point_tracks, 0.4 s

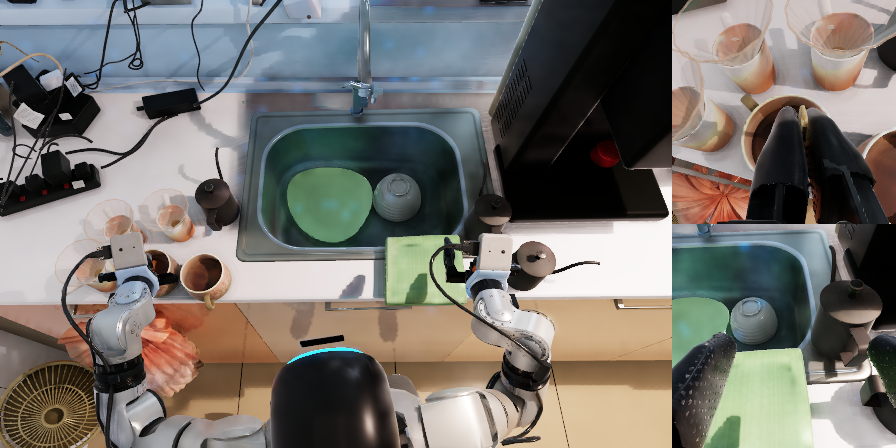R 242 36 748, 6 -62 78, 100 4 -4, 78. L -359 66 792, -30 -38 88, 95 -17 25, 2. Camera 862, -3 -44 -90
0: (488.8, 296.0, 0.654)
1: (445.4, 243.4, 0.750)
2: (501.6, 245.8, 0.746)
10: (136.3, 292.9, 0.687)
11: (150.2, 258.2, 0.795)
12: (137.4, 260.5, 0.790)

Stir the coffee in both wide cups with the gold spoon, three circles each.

0: (488.8, 296.1, 0.654)
1: (445.4, 243.6, 0.750)
2: (501.6, 245.8, 0.746)
10: (123.8, 296.9, 0.685)
11: (138.6, 261.6, 0.792)
12: (127.1, 263.7, 0.787)
